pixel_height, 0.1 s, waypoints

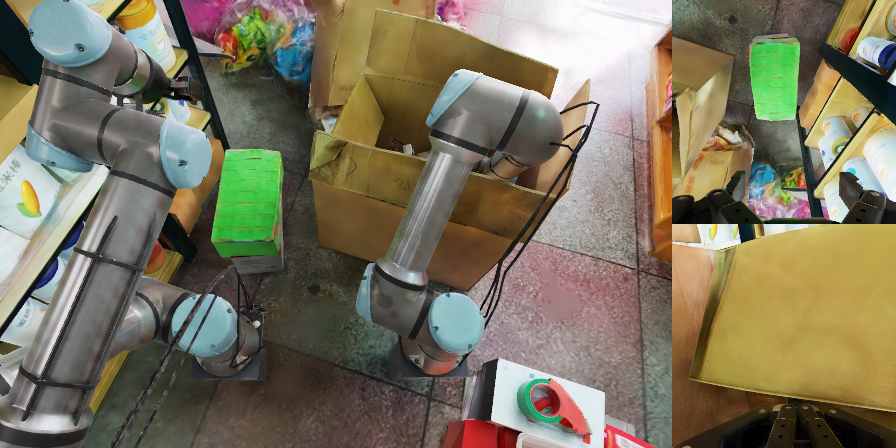R 119 1071 731, -95 32 -2, 0 8 100, 0. L -303 573 563, -1 86 52, -100 -1 1, 88. Camera 1421, 2 89 46, 100 -2 0

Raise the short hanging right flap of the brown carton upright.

R371174372500501500500 L171099848499500500500
